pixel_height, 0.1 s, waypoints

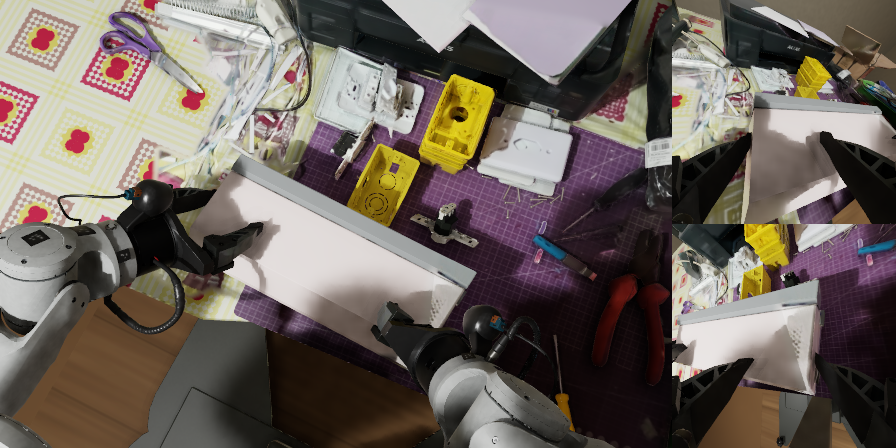R 96 869 113, -20 84 51, 81 43 -39, 82. L -128 865 253, 70 56 45, 69 -36 -62, 82. Camera 964, 0 96 26, 100 0 0

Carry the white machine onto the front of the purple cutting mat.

R400311121509496508500 L264226119498507492500
